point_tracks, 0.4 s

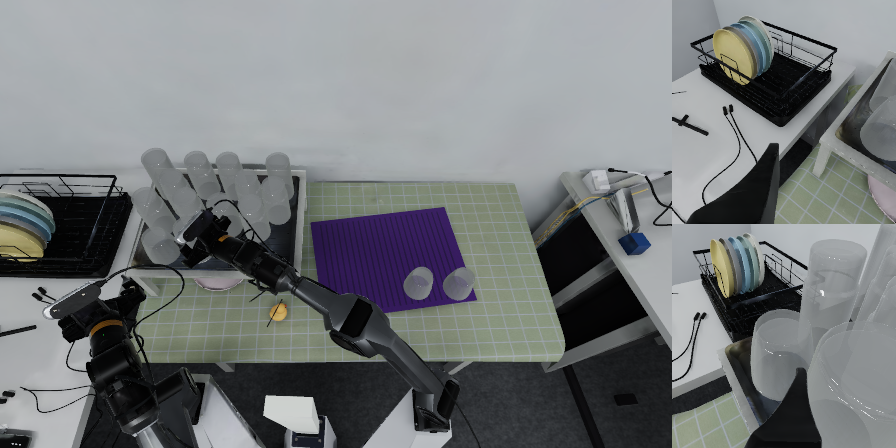R -351 22 924, -80 -21 56, 51 -73 46, 68. L -473 142 771, -54 -38 75, 80 -51 32, 91. Camera 1084, 2 -52 -86
0: (221.7, 244.9, 0.856)
1: (177.6, 246.8, 0.904)
2: (202.6, 219.9, 0.944)
10: (107.0, 329.0, 0.681)
11: (128.2, 279.1, 0.789)
12: (73.3, 310.2, 0.753)

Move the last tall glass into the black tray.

0: (223.5, 248.1, 0.873)
1: (178.2, 251.8, 0.918)
2: (206.3, 221.5, 0.964)
10: (107.1, 328.9, 0.681)
11: (128.2, 279.1, 0.789)
12: (73.3, 310.2, 0.753)
